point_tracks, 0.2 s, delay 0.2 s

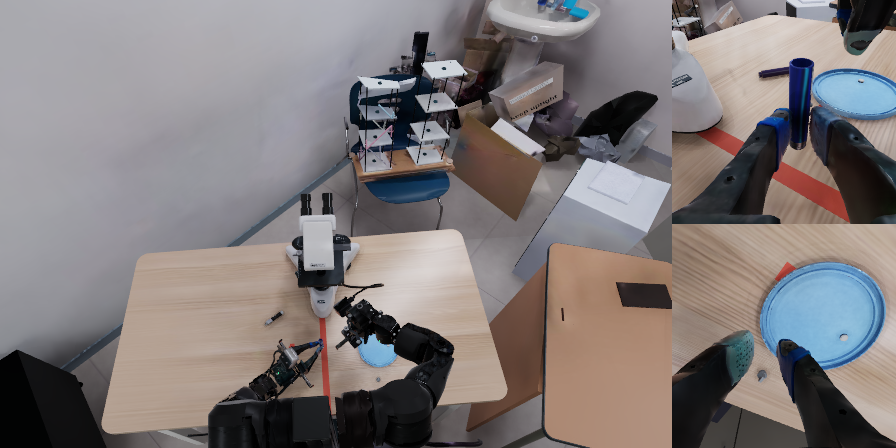R 68 341 1205, 2 55 83, 78 -53 33, 18. L -52 365 1208, 79 -52 32, 61 65 -46, 12. Camera 1285, -2 -56 -83
0: (360.3, 324.5, 1.105)
1: (354.0, 342.3, 1.199)
2: (363.8, 334.4, 1.212)
10: (285.0, 371.4, 1.170)
11: (321.7, 350.3, 1.201)
12: (315.4, 341.9, 1.215)

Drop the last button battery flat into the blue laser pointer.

0: (377.2, 325.7, 1.125)
1: (369.6, 343.4, 1.218)
2: (379.3, 335.5, 1.231)
10: (285.0, 371.4, 1.170)
11: (320.5, 348.7, 1.203)
12: (316.6, 343.4, 1.213)
